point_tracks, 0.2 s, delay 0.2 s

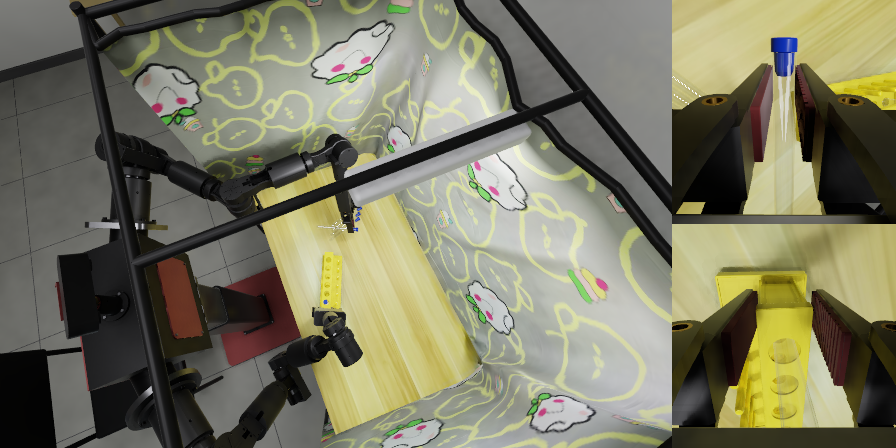R -37 320 1098, -9 17 98, -99 -7 -8, 35. L 56 13 1116, 16 69 70, -17 72 -67, 14. Camera 1227, 0 -30 -95
0: (327.9, 314.5, 0.980)
1: (333.3, 310.6, 1.100)
2: (318.5, 309.8, 1.096)
10: (346.5, 204.0, 1.031)
11: (350.3, 230.7, 1.105)
12: (351.6, 224.2, 1.127)

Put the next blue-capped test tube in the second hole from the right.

0: (328.0, 314.5, 0.980)
1: (332.7, 310.5, 1.100)
2: (319.3, 309.9, 1.096)
10: (343.7, 217.6, 1.001)
11: (346.0, 250.0, 1.041)
12: (350.4, 246.5, 1.060)
